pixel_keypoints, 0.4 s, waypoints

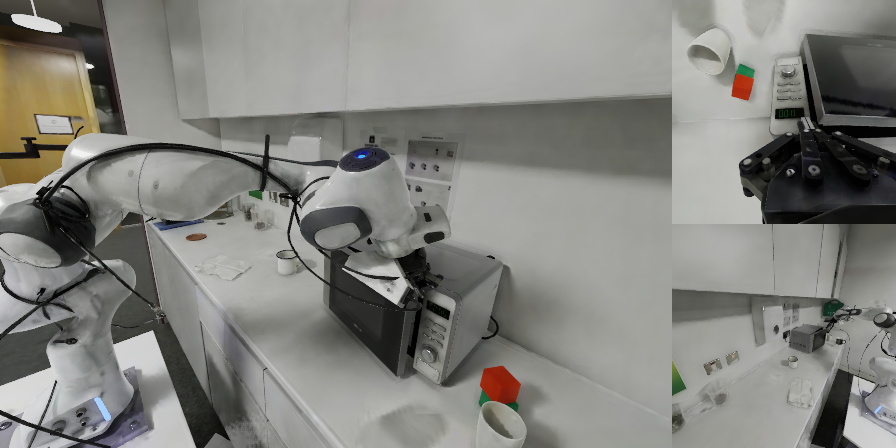R 183 143 579, 43 69 58, -60 -26 75, 0. Camera 571, 3 -95 -31

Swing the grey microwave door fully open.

R568511565586573545576566553
